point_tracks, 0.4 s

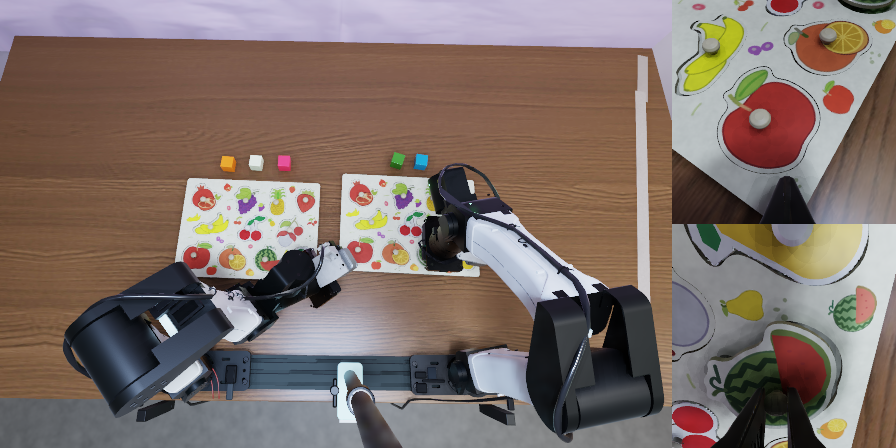R 196 58 789, -3 26 96, -4 96 -26, 11. L 13 85 785, 70 -22 68, 50 83 -24, 0. Camera 795, 1 -29 -96
0: (449.8, 239.1, 0.673)
1: (431.3, 244.9, 0.793)
2: (431.6, 259.7, 0.785)
10: (297.6, 285.1, 0.703)
11: (345.0, 270.0, 0.783)
12: (340.1, 261.6, 0.788)

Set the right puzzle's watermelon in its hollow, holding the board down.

0: (447.8, 238.5, 0.674)
1: (430.2, 247.0, 0.792)
2: (430.6, 258.3, 0.786)
10: (294.9, 287.7, 0.711)
11: (339.7, 274.6, 0.797)
12: (334.8, 266.4, 0.802)
